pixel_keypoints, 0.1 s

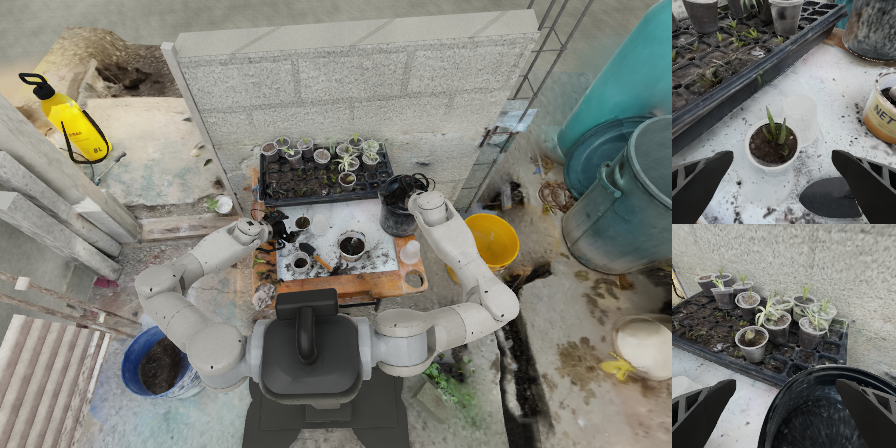R 191 -128 1283, -40 -38 83, 87 -43 23, 82. L -165 4 1379, 55 -13 82, 69 62 -37, 81. Camera 1328, -1 -49 -87

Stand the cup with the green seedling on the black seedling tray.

R572463500540456499566437501 L435511510466518508447491510
